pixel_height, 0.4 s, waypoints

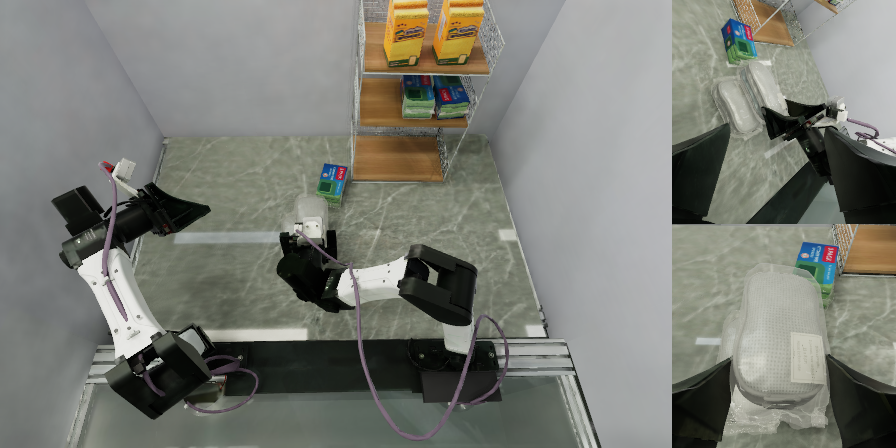R -54 825 456, -4 16 99, 100 -3 4, 78. L -286 641 415, 67 17 72, 59 -71 -38, 83. Camera 951, 1 86 51, 100 -1 0

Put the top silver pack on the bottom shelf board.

R326227145502503502482 L195209310500500500501
